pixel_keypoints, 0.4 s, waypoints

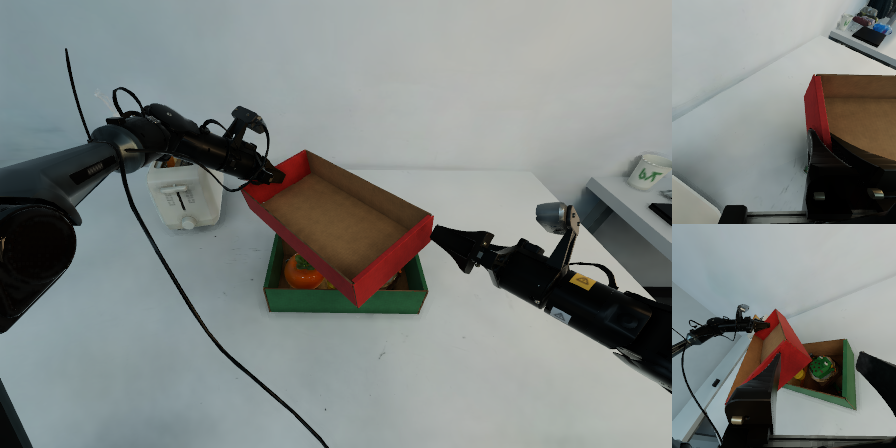R 179 25 418, -58 -39 72, 70 21 68, 95. L -121 -100 581, 61 16 77, 65 45 -61, 8. Camera 512, 2 -73 -68

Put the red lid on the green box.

R694686423580627272584646379 L367402412438417399434408391
